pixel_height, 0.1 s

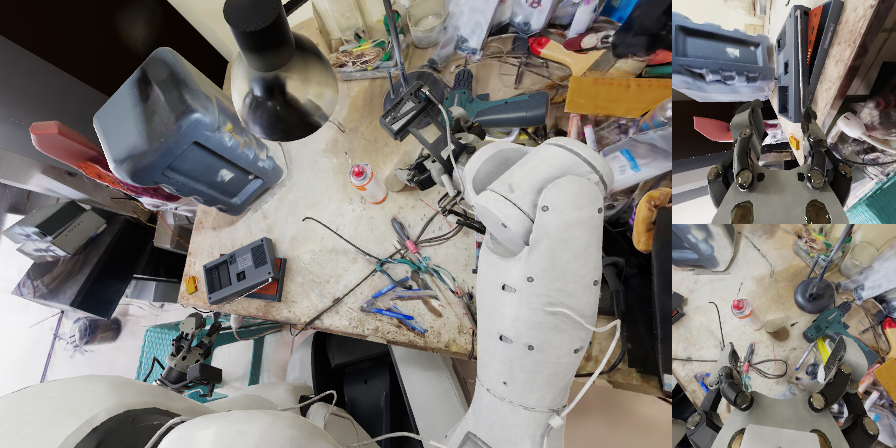R -49 499 256, -49 60 63, 78 -1 62, 120. L -597 628 -37, 30 30 91, 11 93 -35, 49. Camera 723, -37 90 25, 92 38 0

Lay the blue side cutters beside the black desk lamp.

L202324104500500500501
